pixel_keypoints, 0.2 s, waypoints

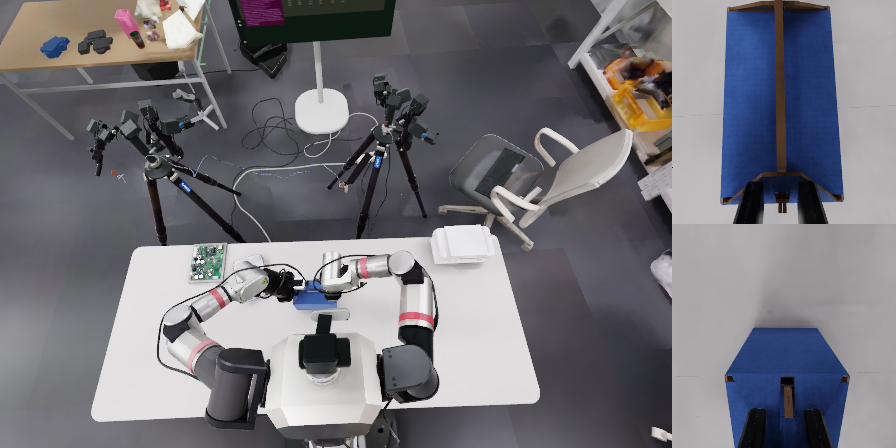R -13 264 1280, 2 43 90, 0 90 -43, 20. L -168 268 1286, 51 36 78, 1 91 -42, 19. Camera 1442, -1 -42 -91

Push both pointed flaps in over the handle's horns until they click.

R500584489500587492500606487 L437588491456602494456592490
